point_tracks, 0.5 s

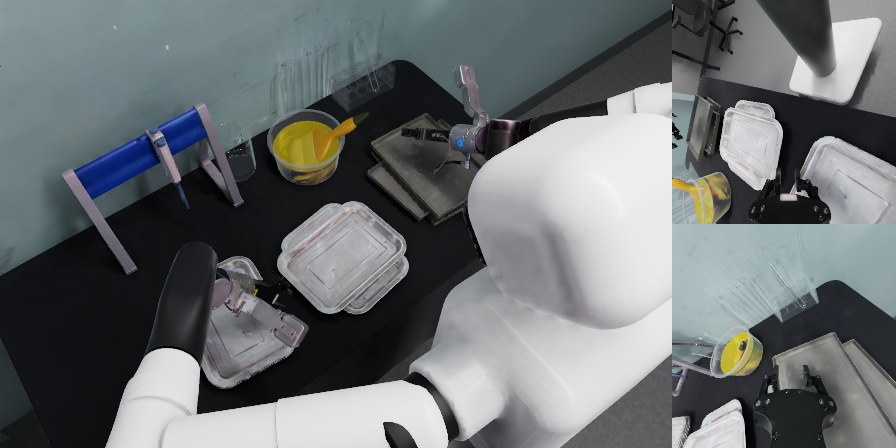R 183 -210 1310, -55 -20 81, 83 -4 55, 44. L -107 147 1125, 44 22 87, -49 87 2, 25. Camera 1103, 0 -54 -84
0: (452.9, 136.8, 1.212)
1: (405.0, 132.1, 1.292)
2: (426.1, 133.3, 1.327)
10: (247.4, 291.1, 1.021)
11: (276.5, 308.3, 1.126)
12: (287.6, 288.3, 1.125)

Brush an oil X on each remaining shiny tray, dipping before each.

0: (429.5, 141.7, 1.203)
1: (381.9, 128.7, 1.273)
2: (401.6, 136.1, 1.315)
10: (249.9, 280.6, 1.034)
11: (279.0, 303.2, 1.135)
12: (292.4, 284.2, 1.133)
